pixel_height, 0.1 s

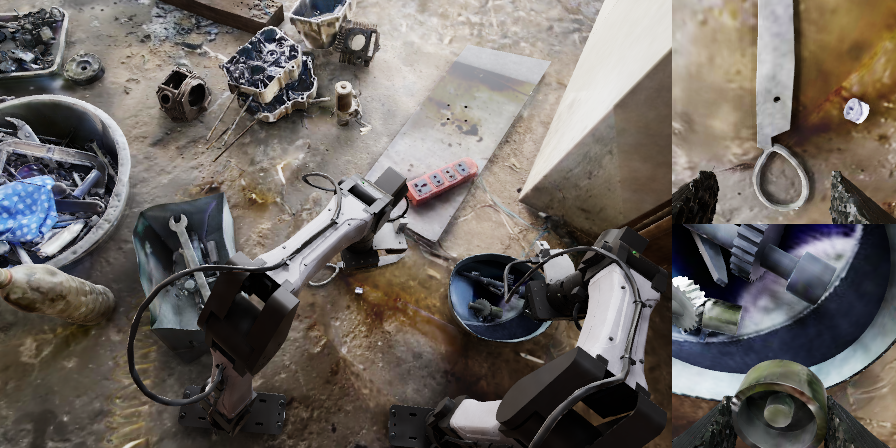R 397 761 146, -1 100 -2, 100 2 4, 41. L 45 780 259, -2 100 -1, 19 -1 -98, 54. Camera 865, 1 92 39, 100 -1 0

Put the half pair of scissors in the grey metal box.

R541309104502499498459 L355255085501501500499
